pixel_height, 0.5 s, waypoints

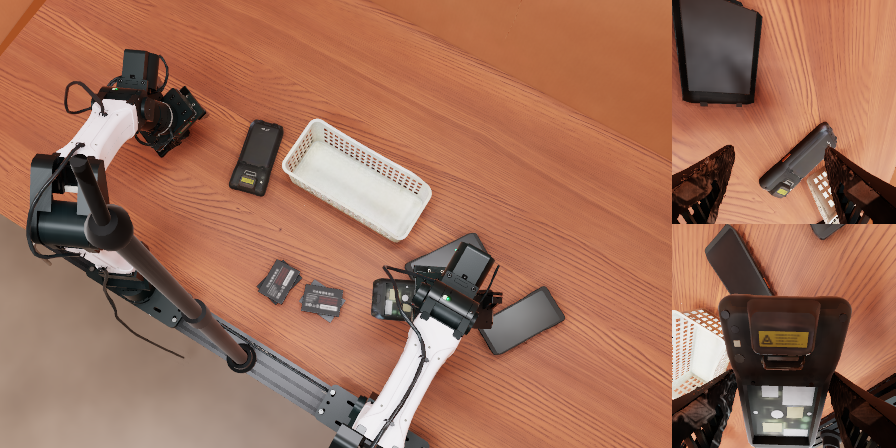R 156 1237 228, -3 97 24, -6 24 -97, 70. L -276 1315 583, 35 90 25, 71 -43 55, 76. Camera 1394, 0 96 28, 100 0 0

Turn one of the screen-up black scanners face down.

R431324074477497498479 L169110062486512533499
